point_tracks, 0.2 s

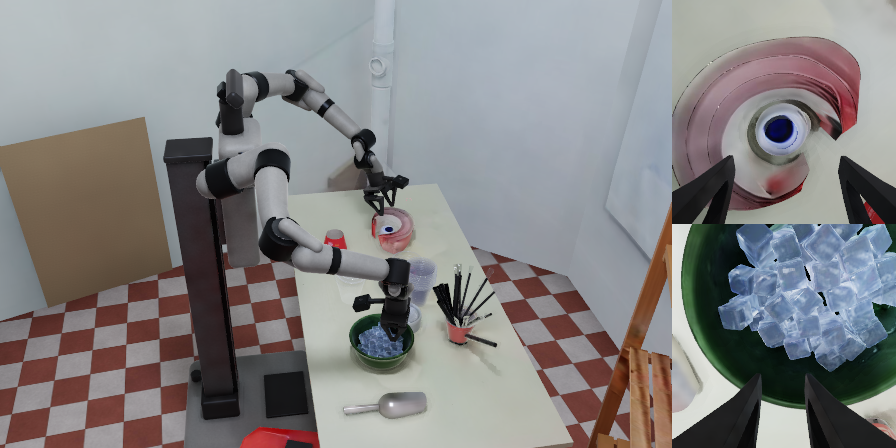R 152 289 1676, 0 83 55, 22 -54 81, 27. L 167 -54 2130, 31 88 35, -56 47 -68, 66. Camera 1285, 0 -83 -56
0: (396.5, 299.1, 1.610)
1: (392.8, 340.4, 1.657)
2: (395.4, 328.3, 1.695)
10: (375.7, 175.2, 2.088)
11: (379.5, 213.9, 2.101)
12: (392.6, 202.2, 2.160)

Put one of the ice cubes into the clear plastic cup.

0: (397.2, 299.5, 1.618)
1: (395.0, 340.5, 1.666)
2: (394.6, 328.1, 1.704)
10: (375.8, 175.2, 2.088)
11: (379.5, 213.8, 2.101)
12: (392.7, 202.2, 2.159)
